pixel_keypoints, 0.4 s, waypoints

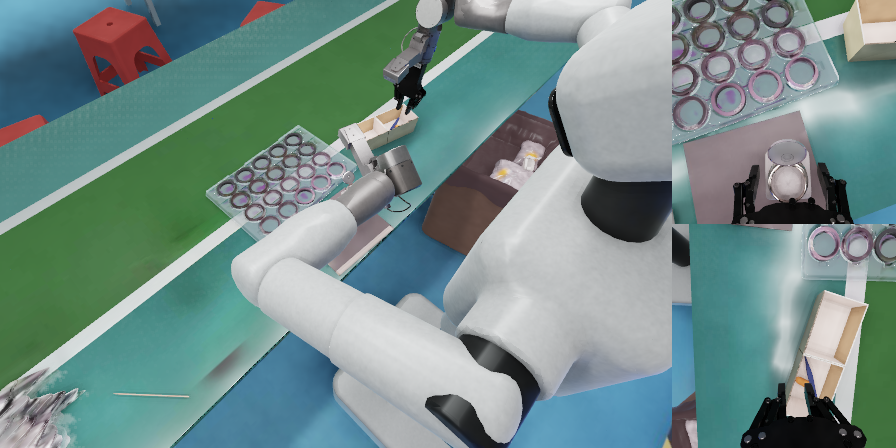R 192 -330 1016, -14 65 75, -75 -56 35, 22. L 47 -71 926, -25 9 97, 88 -41 26, 69. Camera 821, 0 -53 -85

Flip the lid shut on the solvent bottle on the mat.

R580266500574333499560321502 L530431432535441441497455443
